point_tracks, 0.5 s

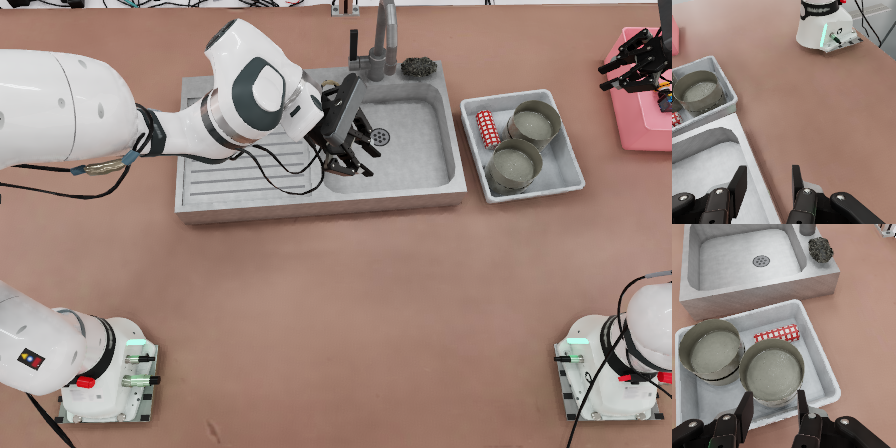R 581 -315 975, -60 20 78, 14 -93 34, 41. L 66 -118 871, 68 46 58, -37 89 -27, 41. Camera 1037, -1 -36 -93
0: (671.3, 49.8, 0.882)
1: (606.9, 89.4, 0.964)
2: (605.0, 66.2, 0.985)
10: (327.4, 126.3, 0.802)
11: (364.7, 176.4, 0.863)
12: (375.8, 149.5, 0.879)

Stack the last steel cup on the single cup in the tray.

0: (674.1, 50.7, 0.873)
1: (609.3, 91.1, 0.956)
2: (607.4, 67.9, 0.978)
10: (327.4, 126.1, 0.802)
11: (364.7, 176.3, 0.862)
12: (375.8, 149.3, 0.879)
